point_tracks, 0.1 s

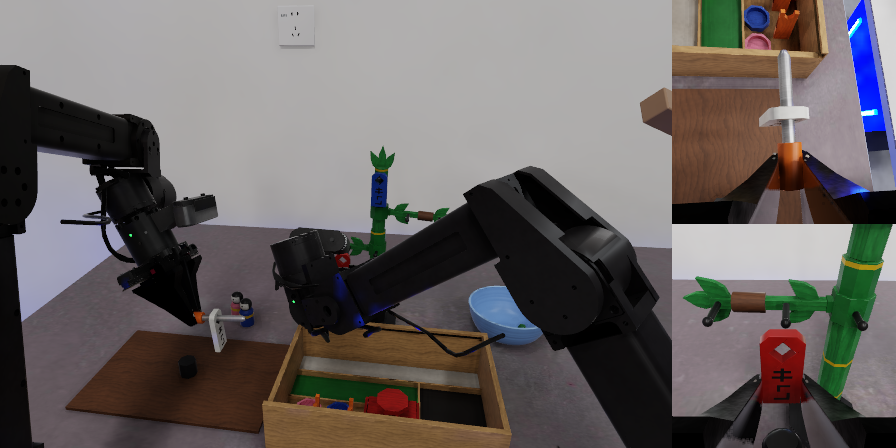R 10 86 744, 21 -9 97, 98 6 -20, 23. L -188 118 597, 47 88 7, -16 16 -97, 13. Camera 478, 0 -93 -38
0: (325.2, 294.3, 0.627)
1: (329.1, 275.8, 0.748)
2: (355.4, 277.9, 0.740)
10: (145.4, 233.8, 0.589)
11: (185.0, 319.8, 0.580)
12: (197.0, 310.7, 0.613)

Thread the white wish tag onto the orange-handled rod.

0: (331.2, 294.3, 0.618)
1: (323.2, 281.6, 0.738)
2: (344.0, 280.6, 0.737)
10: (145.3, 233.7, 0.589)
11: (187.5, 317.8, 0.587)
12: (194.7, 312.4, 0.606)
